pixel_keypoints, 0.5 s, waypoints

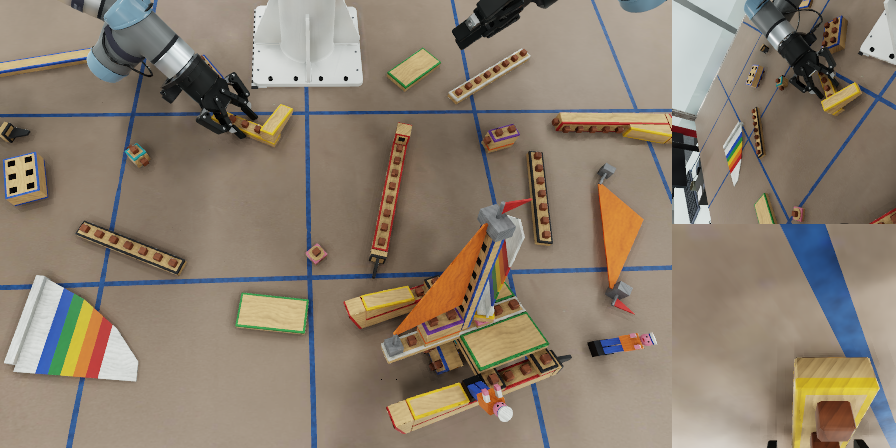R -199 -220 964, 62 56 56, 40 -83 39, 54. L 198 -295 682, -79 48 38, 36 -14 92, 53. Camera 816, 5 -41 -91

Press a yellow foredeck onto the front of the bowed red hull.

R371296500409363509416347492 L693152505623237510618219505
